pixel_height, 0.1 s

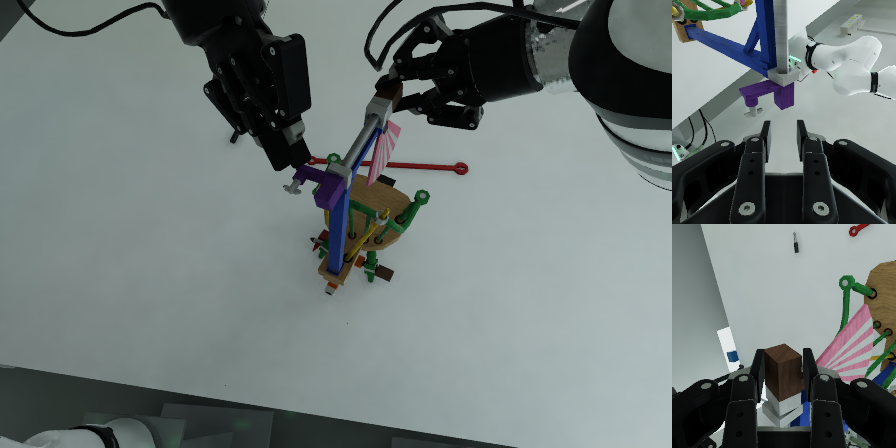R 73 325 344, -68 65 34, 57 76 -32, 33. L -43 279 214, 39 71 -58, 66 -66 -37, 27. Camera 756, 1 89 45, 100 -1 0

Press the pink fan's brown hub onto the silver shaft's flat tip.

R392093432500500500501 L288151478500499501499
